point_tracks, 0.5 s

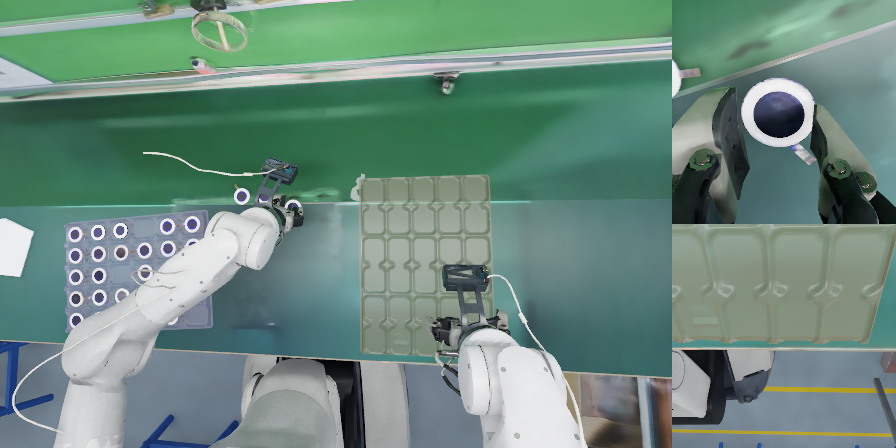R 237 184 642, 14 -2 99, 99 -1 -14, 124. L -104 -37 800, 24 -27 93, 94 29 -15, 36. Camera 835, -15 -6 -99
0: (478.6, 344.6, 0.523)
1: (422.1, 320.2, 0.652)
2: (501.8, 322.4, 0.631)
10: (270.9, 221.4, 0.688)
11: (303.0, 211.6, 0.796)
12: (281.2, 204.9, 0.805)

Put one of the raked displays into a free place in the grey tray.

0: (478.5, 344.6, 0.523)
1: (421.6, 320.2, 0.652)
2: (502.3, 322.4, 0.631)
10: (241.4, 246.6, 0.692)
11: (277.9, 236.5, 0.799)
12: (262.4, 226.5, 0.806)
